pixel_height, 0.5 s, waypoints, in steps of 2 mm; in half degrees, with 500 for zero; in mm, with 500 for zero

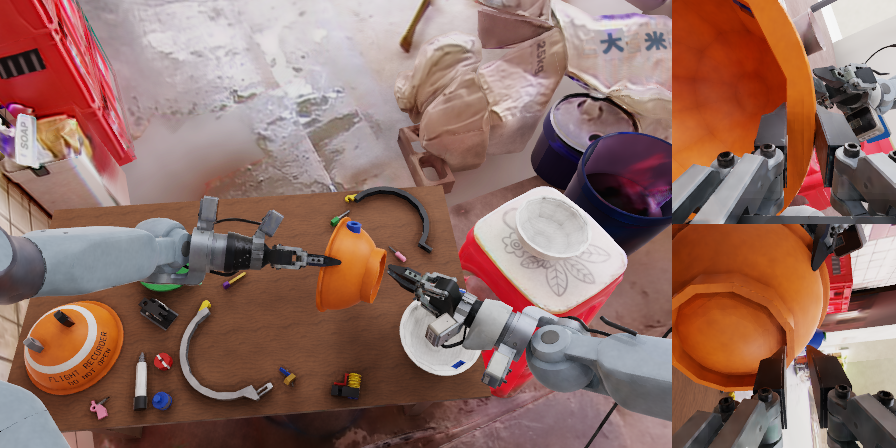R 102 742 330, -82 13 56, -4 -99 17, 15. L -3 731 342, 97 25 2, 23 -87 -43, 15. Camera 1381, 0 87 50, 100 0 0

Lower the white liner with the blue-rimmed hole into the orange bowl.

R406280311457505455515 L350289311538504555485
